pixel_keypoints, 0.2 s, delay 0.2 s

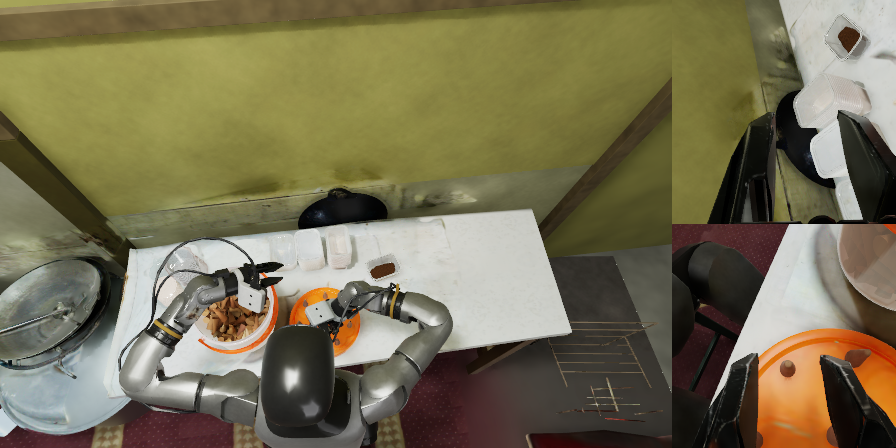R -53 277 982, -58 66 47, -46 -75 47, 31. L -132 111 871, 82 -16 56, -11 90 42, 30. Camera 1114, 0 -52 -86

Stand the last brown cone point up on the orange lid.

R509613492484662498477635498 L392591500442587502443556498
